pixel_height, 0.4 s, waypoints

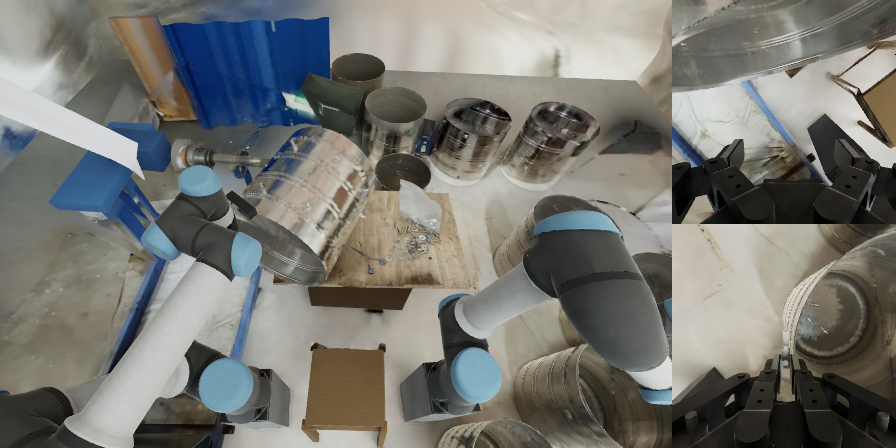R 806 1001 242, 0 100 0, 84 0 -54, 9. L -285 759 440, 0 100 0, 76 0 -65, 85. Camera 1070, 0 82 57, 100 0 0

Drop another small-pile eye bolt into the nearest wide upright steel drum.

R639370069500500500513 L236251310
